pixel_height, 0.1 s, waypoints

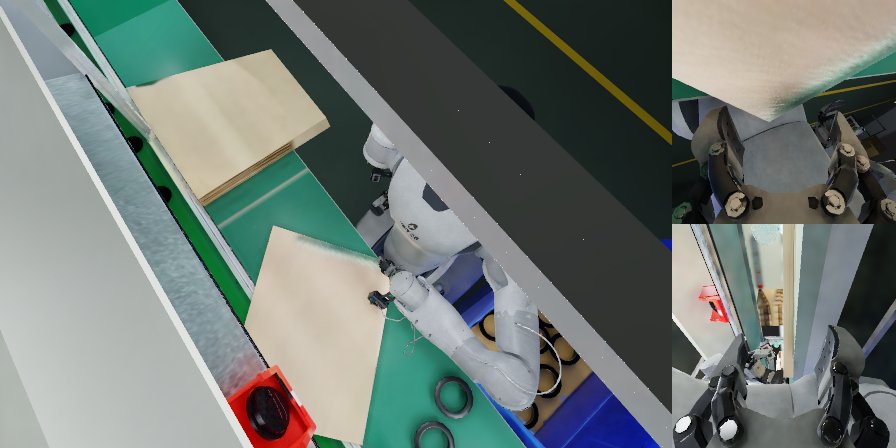R 142 1218 450, -79 -1 -61, 0 100 -1, 71. L 183 1199 226, -11 88 46, -75 -38 54, 92. Camera 1239, 0 95 30, 100 0 0

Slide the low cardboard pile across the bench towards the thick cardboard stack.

R374209020500500500499 L386265042500502501498
